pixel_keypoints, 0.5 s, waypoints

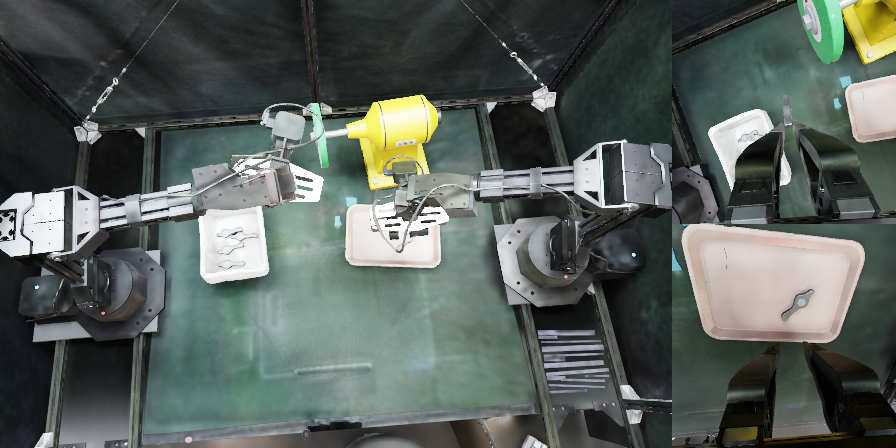R 147 23 988, 3 34 94, 99 -10 0, 24. L -106 -86 875, -3 -16 99, 98 20 6, 8. Camera 1044, -1 -32 -95

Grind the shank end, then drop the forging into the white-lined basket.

R574488511555518510579517509 L395477522418486518409484522
